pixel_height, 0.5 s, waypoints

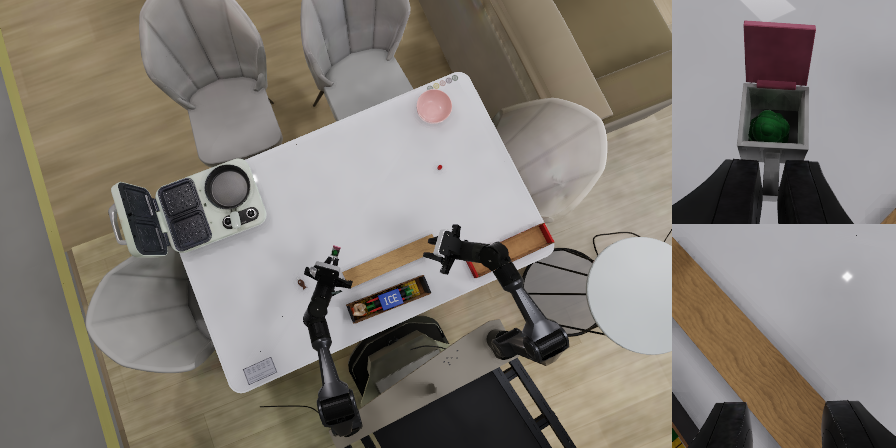R 288 1287 111, -63 76 16, 30 4 95, 26. L -20 1342 72, 25 59 76, 95 0 -32, 5. Camera 1497, -1 99 15, 100 1 0

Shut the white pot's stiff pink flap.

R427250220501498504499 L335261161502500492495
